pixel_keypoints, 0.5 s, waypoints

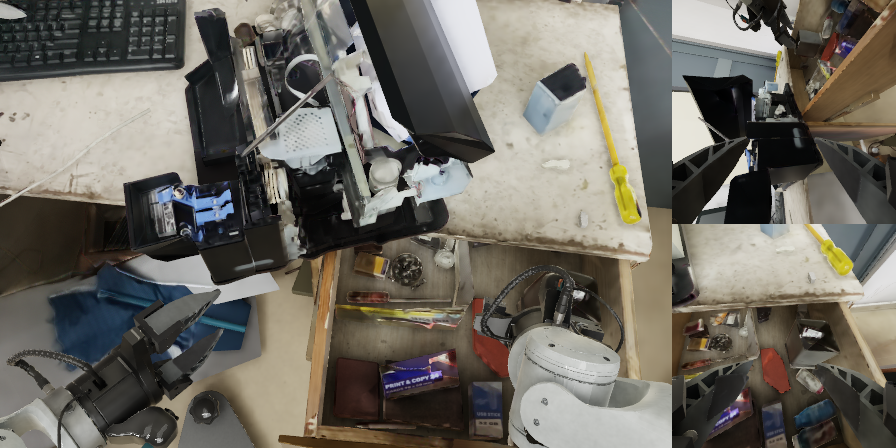R 246 120 801, 21 -14 97, 96 24 -17, 77. L -140 104 713, 68 -52 51, -11 62 78, 78. Camera 783, 0 -42 -91

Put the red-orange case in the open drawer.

R722679457668615464752647462 L285742500377671502374602497
